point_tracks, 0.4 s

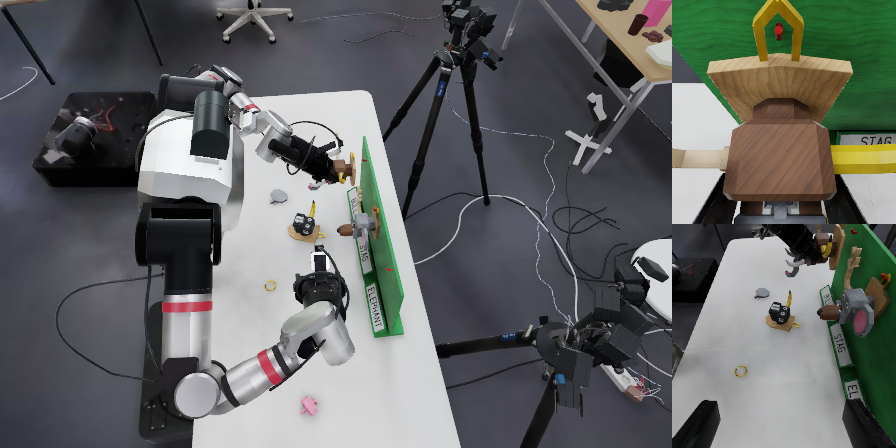R -45 137 1058, -13 -33 94, 99 -6 11, 87. L -10 -174 1404, 72 31 62, 14 81 -57, 57. Camera 1285, 0 -57 -82
0: (322.8, 302.5, 0.946)
1: (296.9, 280.0, 1.052)
2: (339.3, 276.9, 1.065)
10: (305.4, 157.3, 1.330)
11: (334.5, 180.7, 1.382)
12: (331.5, 163.6, 1.426)

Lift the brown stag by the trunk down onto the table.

10: (305.2, 157.0, 1.329)
11: (333.8, 175.6, 1.392)
12: (332.3, 167.4, 1.413)
